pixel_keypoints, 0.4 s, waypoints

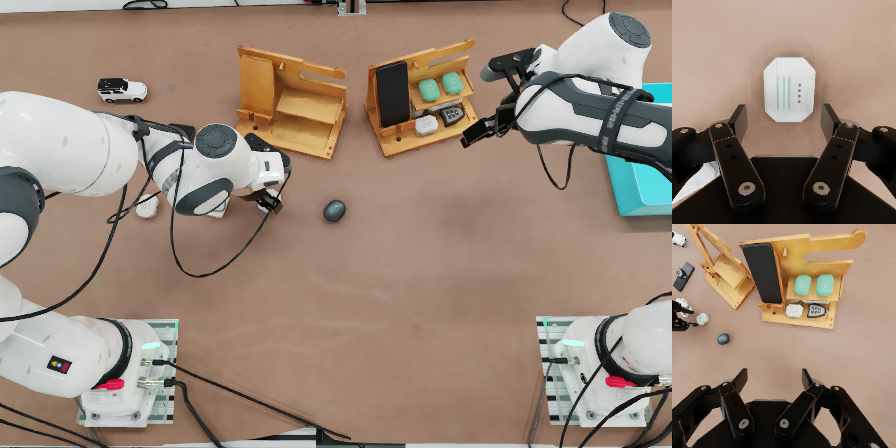R 302 -180 926, -29 23 93, 88 -32 36, 88. L -183 -56 1087, 7 25 97, 81 55 -20, 68. Camera 1045, -3 -32 -95

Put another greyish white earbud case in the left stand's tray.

R680334500622383500661364500 L417446520444486516415456518
